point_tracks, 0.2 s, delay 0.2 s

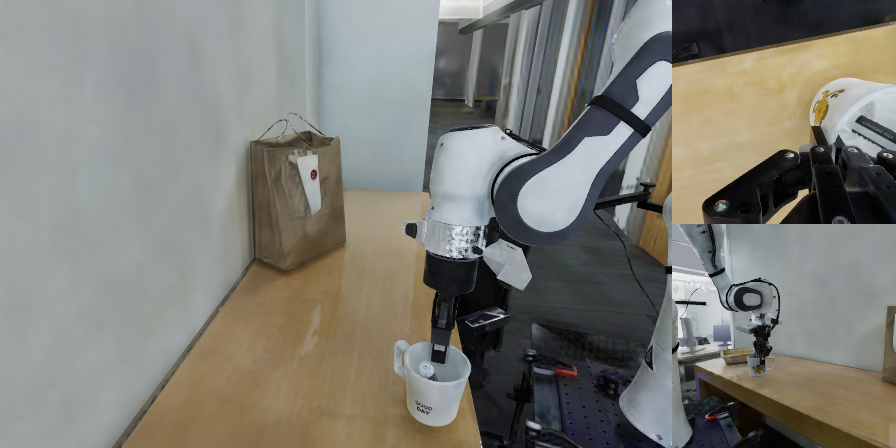R 161 201 663, -5 97 25, -32 22 -92, 7. Camera 529, 2 -93 -36
0: (448.5, 281.4, 0.633)
1: (440.1, 348.7, 0.676)
2: (438.4, 357.5, 0.651)

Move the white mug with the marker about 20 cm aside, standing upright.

0: (442.7, 266.3, 0.668)
1: (434.7, 332.1, 0.708)
2: (433.4, 337.8, 0.689)
